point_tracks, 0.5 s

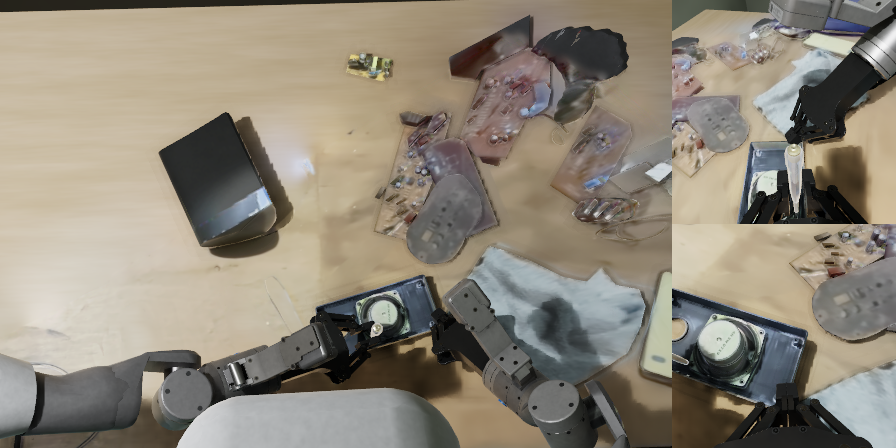R 140 126 1144, -45 -37 81, 78 -61 15, 0. L 44 140 1063, 87 -23 44, 36 91 -23, 12. Camera 1172, 0 -24 -97
0: (490.9, 360.3, 1.046)
1: (432.7, 320.7, 1.142)
2: (443.8, 311.5, 1.145)
10: (285.8, 362.4, 1.010)
11: (375.1, 345.7, 1.059)
12: (365.8, 322.0, 1.066)

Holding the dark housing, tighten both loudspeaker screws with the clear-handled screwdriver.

0: (492.0, 362.1, 1.048)
1: (434.1, 322.8, 1.144)
2: (445.2, 313.6, 1.147)
10: (279.7, 327.4, 1.022)
11: (369.5, 336.4, 1.064)
12: (368.9, 320.7, 1.069)
